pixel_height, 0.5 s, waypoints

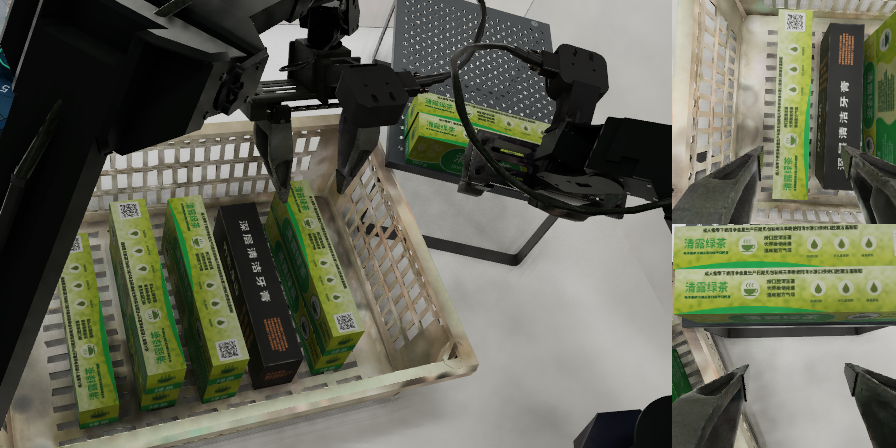R 314 533 469, 4 86 51, 100 1 -9, 69. L 125 561 464, 14 90 -42, -93 -2 -37, 55. Camera 713, 21 78 58, 97 -26 0

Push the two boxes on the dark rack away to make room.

R502192179500500500500 L316193144500502499498
